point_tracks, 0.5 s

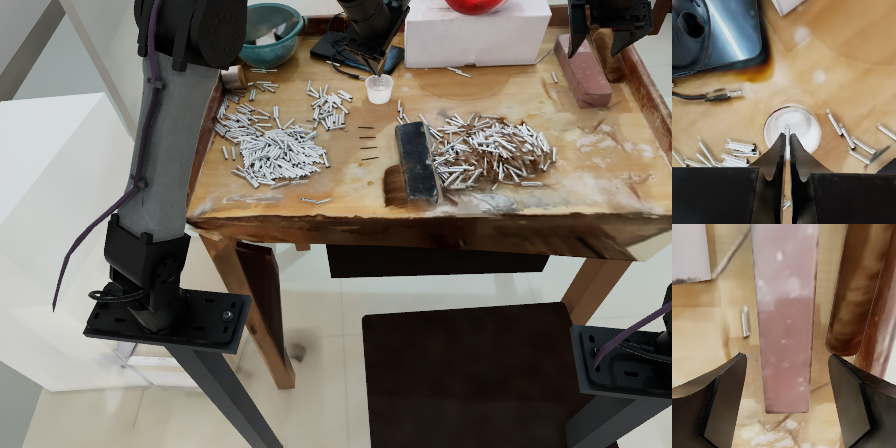R 447 -307 822, 9 18 98, 100 0 -9, 67. L 77 -280 842, 38 14 91, 78 49 -40, 3. Camera 559, -8 -61 -79
0: (628.6, 3.2, 0.705)
1: (566.8, 48.4, 0.826)
2: (619.2, 46.6, 0.819)
10: (356.1, 32.7, 0.732)
11: (384.2, 69.2, 0.838)
12: (373.8, 64.7, 0.847)

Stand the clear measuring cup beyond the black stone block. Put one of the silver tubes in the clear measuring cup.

0: (628.5, 3.4, 0.705)
1: (566.6, 48.4, 0.826)
2: (619.4, 46.6, 0.818)
10: (357.4, 40.6, 0.741)
11: (383.9, 76.4, 0.847)
12: (374.8, 72.4, 0.855)
